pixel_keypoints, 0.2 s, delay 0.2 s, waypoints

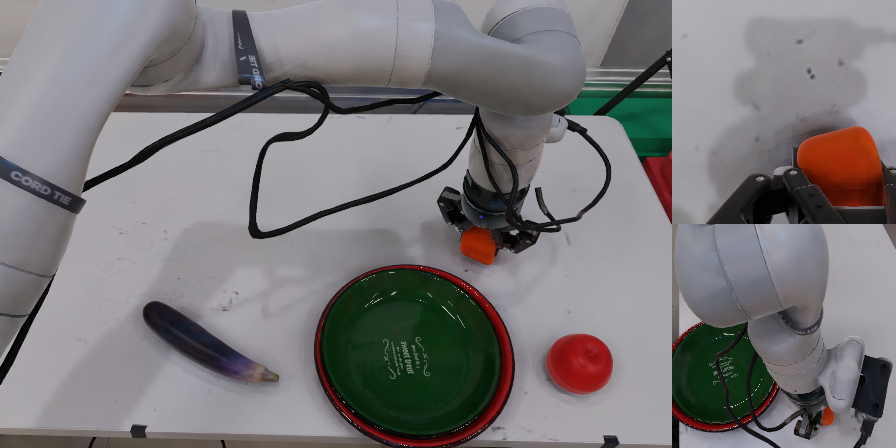R 216 26 759, 14 45 88, 85 40 -34, 45. Camera 627, -1 -63 -77

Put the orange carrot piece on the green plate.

R653441396636505402650515421
